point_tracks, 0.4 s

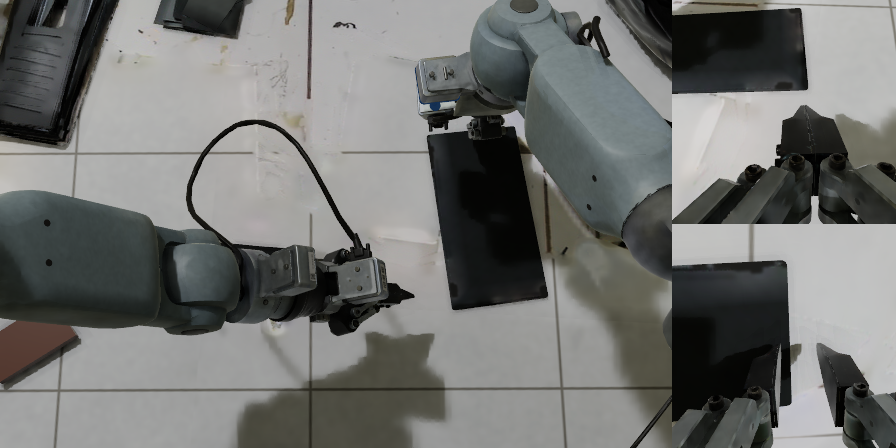R 171 -130 1241, -1 14 99, -12 -98 13, 25. L 83 84 1135, 76 9 65, 11 96 -27, 0. Camera 1187, 0 -27 -96
0: (487.2, 96.3, 1.123)
1: (473.8, 138.8, 1.238)
2: (468.9, 104.2, 1.244)
10: (328.7, 291.7, 1.057)
11: (408.8, 305.0, 1.132)
12: (406.5, 288.1, 1.138)

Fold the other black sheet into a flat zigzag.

0: (485.5, 102.8, 1.132)
1: (473.0, 145.9, 1.247)
2: (468.4, 111.3, 1.254)
10: (328.7, 291.7, 1.057)
11: (408.8, 304.9, 1.132)
12: (406.5, 288.1, 1.138)
